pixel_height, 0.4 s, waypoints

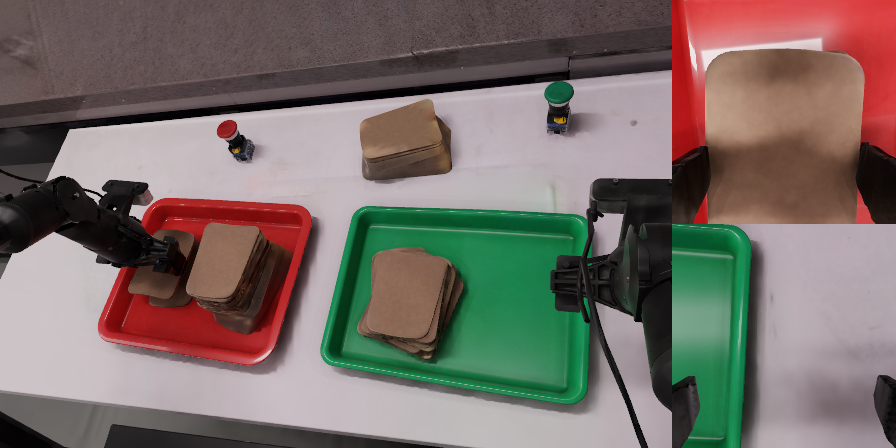R 124 586 232, 7 93 35, 98 0 -19, 99. L -515 666 395, 2 99 10, 96 1 -27, 84. Camera 716, -27 82 51, 95 31 0

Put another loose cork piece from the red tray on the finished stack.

R638286130500500499501 L150252092499500500493
